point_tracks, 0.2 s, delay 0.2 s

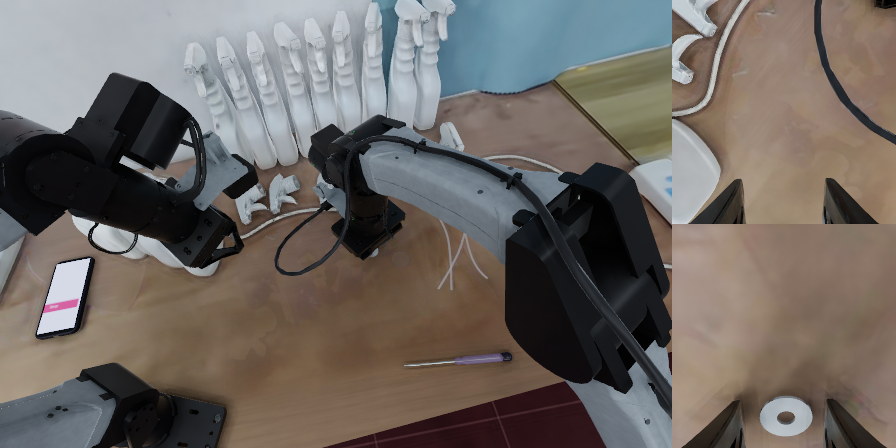R 59 41 602, 10 52 85, 76 -59 27, 40. L -151 18 466, 31 27 91, 76 51 -41, 40. Camera 552, -9 -52 -85
0: (367.9, 209.4, 0.500)
1: (356.8, 257.7, 0.594)
2: (381.8, 237.0, 0.610)
10: (155.6, 210.7, 0.357)
11: (239.3, 249.3, 0.454)
12: (211.7, 226.0, 0.479)

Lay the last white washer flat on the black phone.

0: (368.5, 210.2, 0.501)
1: (362.6, 254.7, 0.597)
2: (377.8, 242.2, 0.607)
10: (155.8, 210.6, 0.357)
11: (239.4, 249.1, 0.454)
12: (212.0, 226.0, 0.478)
